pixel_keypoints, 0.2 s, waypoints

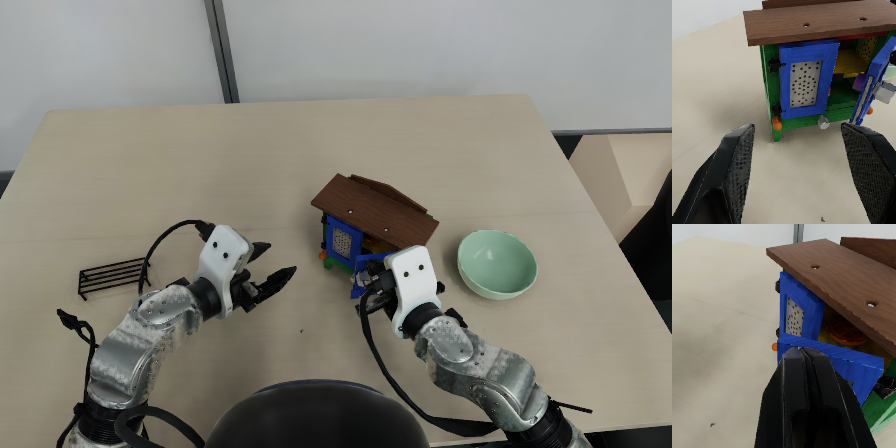R 48 59 601, -46 -52 72, 88 -35 32, 0. L -79 47 596, 67 -36 65, 72 56 -42, 49. Camera 671, 2 -63 -78

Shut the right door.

R570640525524553532536547529 L364616501460577498425528502
